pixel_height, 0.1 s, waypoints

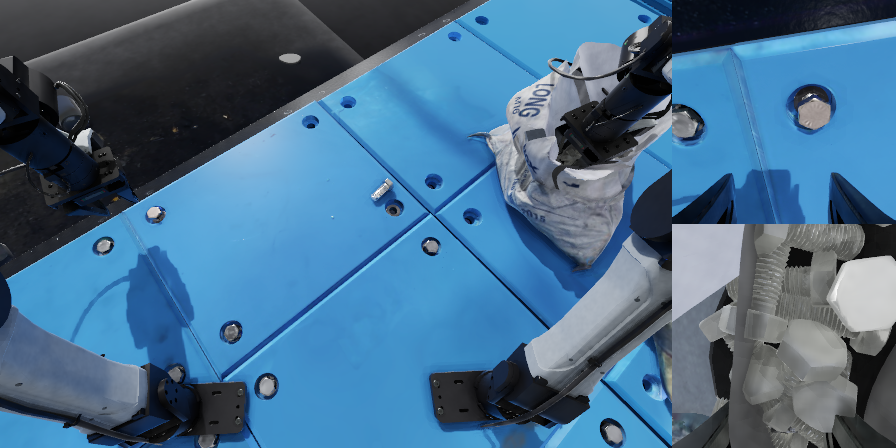R 458 481 352, 13 99 5, 39 0 -92, 41. L -374 479 246, 0 100 -1, 86 0 51, 47. Camera 566, 2 92 40, 100 -2 0

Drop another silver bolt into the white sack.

R570157087500499500501 L118203086501500500501
